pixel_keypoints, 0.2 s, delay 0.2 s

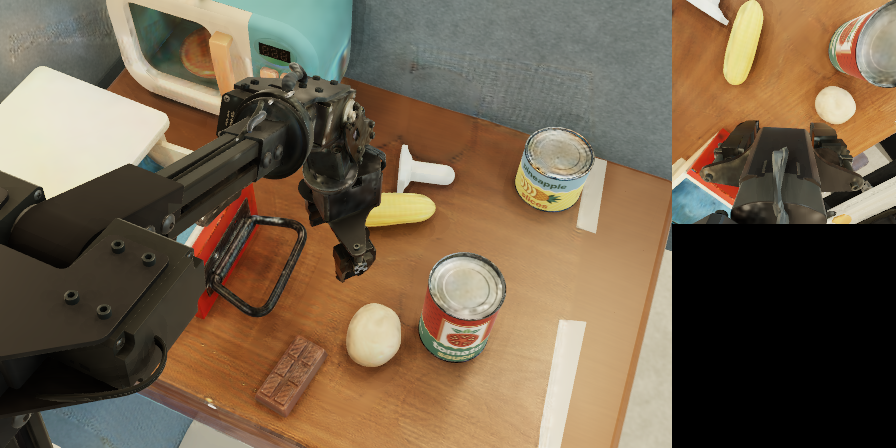R -2 14 611, 1 54 84, 43 76 -49, 48. Camera 593, 0 -56 -83

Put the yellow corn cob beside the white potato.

R523323546511415541533516535
